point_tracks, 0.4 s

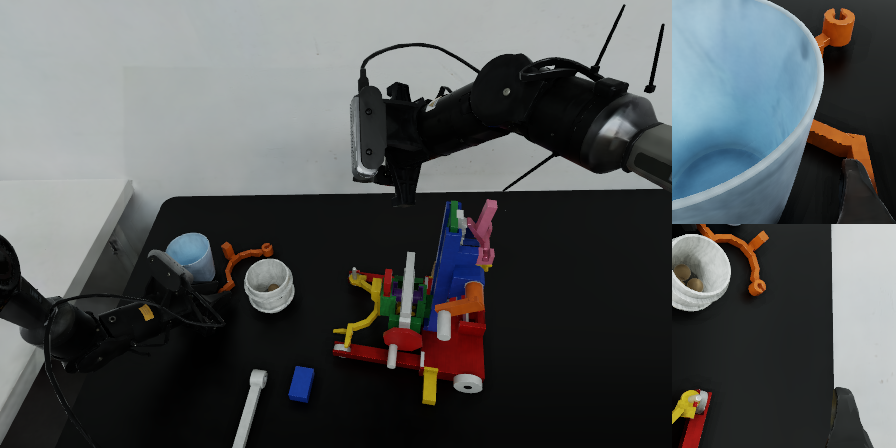R 35 -84 540, -54 11 84, -3 -99 12, 40. L -207 121 733, 59 -17 79, 76 45 -47, 28. Camera 635, -4 -68 -73
0: (430.8, 130.9, 0.440)
1: (364.2, 181.5, 0.536)
2: (362.5, 136.3, 0.544)
10: (154.5, 316.0, 0.638)
11: (226.9, 300.0, 0.722)
12: (209.6, 285.5, 0.744)

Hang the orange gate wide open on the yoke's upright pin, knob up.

0: (430.8, 131.1, 0.440)
1: (364.1, 181.9, 0.536)
2: (362.5, 136.3, 0.543)
10: (160.5, 310.8, 0.650)
11: (230.0, 295.2, 0.736)
12: (212.6, 281.5, 0.758)
